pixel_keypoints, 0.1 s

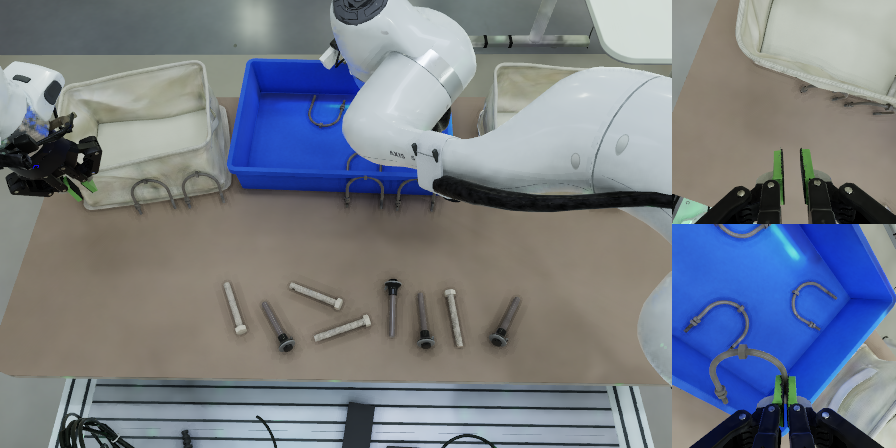R 109 -184 912, 22 17 96, 67 -74 -2, 5. L -389 -58 806, 2 30 95, 88 -46 13, 17. Camera 853, -2 -49 -87

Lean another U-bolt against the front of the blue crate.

R546326472550363479558351477 L204393500259436500236452500
